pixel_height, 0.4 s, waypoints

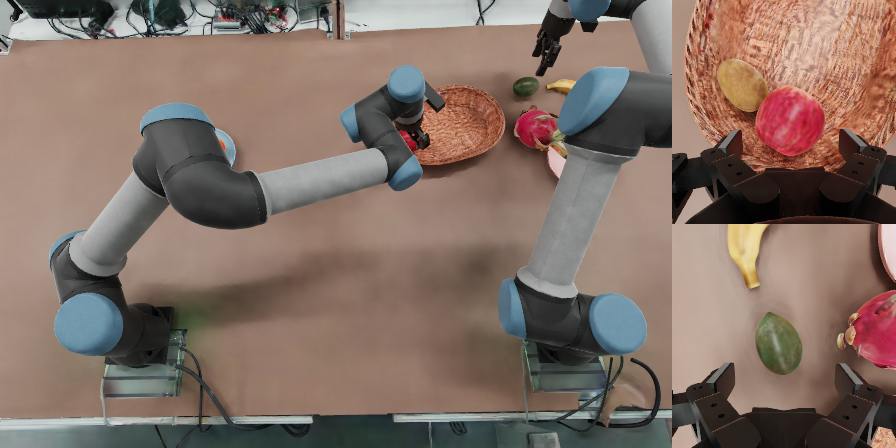R 559 933 850, -3 98 -21, -15 -21 -97, 85. L 175 954 633, 16 96 21, 60 7 -80, 85. Camera 1053, -3 93 36, 100 3 0

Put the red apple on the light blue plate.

R538064120500500500501 L410139057500500500501
